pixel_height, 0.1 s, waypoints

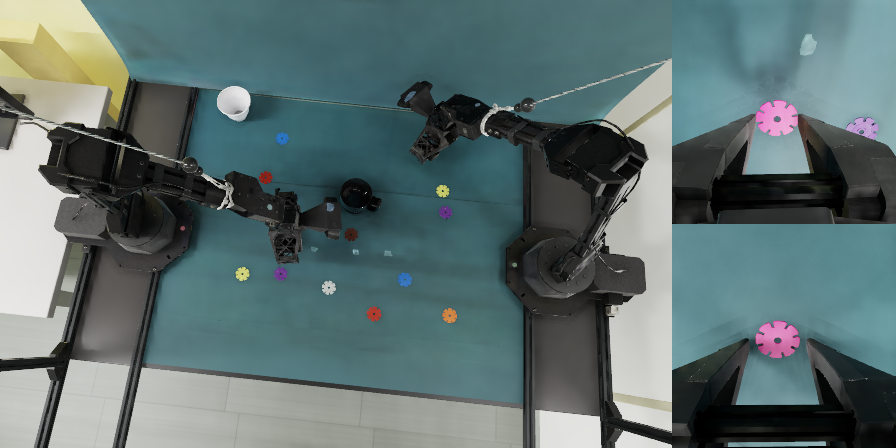R 255 1036 469, 0 100 0, 75 0 66, 42. L -88 1008 240, 9 100 0, 5 0 -100, 31. Camera 1048, 1 97 26, 100 -1 0

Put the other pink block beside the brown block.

R431152003500500500493 L325227044501484489495
